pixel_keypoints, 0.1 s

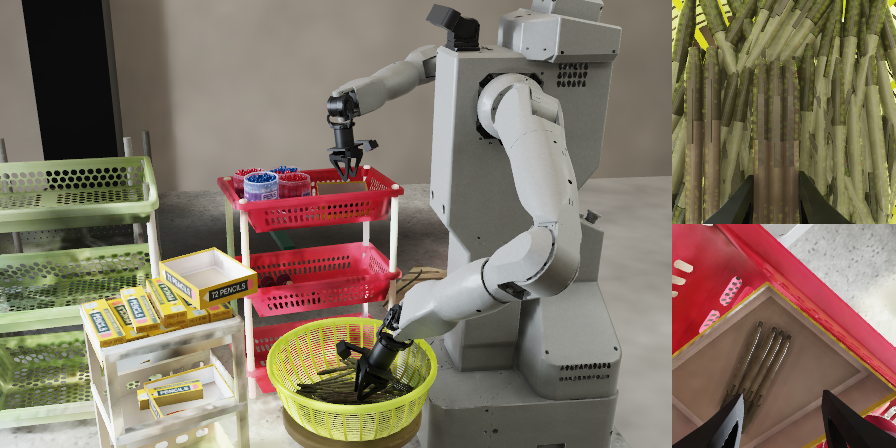R 39 -147 2178, 13 96 25, -55 28 -79, 48. L 57 397 1696, -45 85 28, -8 -36 93, 26. Camera 1286, 0 -94 -34

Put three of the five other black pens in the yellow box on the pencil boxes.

R508369500520424502506432498 L547688495521743491523757495
